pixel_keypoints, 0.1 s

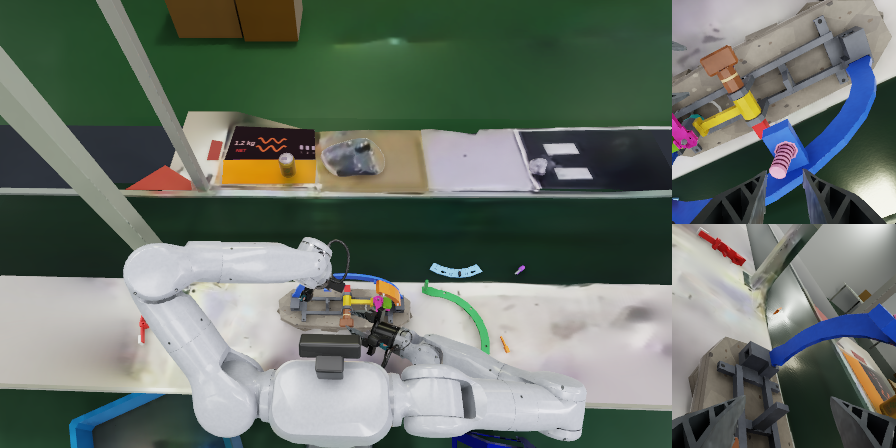R 43 285 1173, -84 -28 46, 22 -96 -18, 44. L -30 159 1112, 13 31 94, -88 -40 25, 19. Camera 1317, -2 -53 -85

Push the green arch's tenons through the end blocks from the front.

R553670507514665508518631505 L482572499484581499494588501
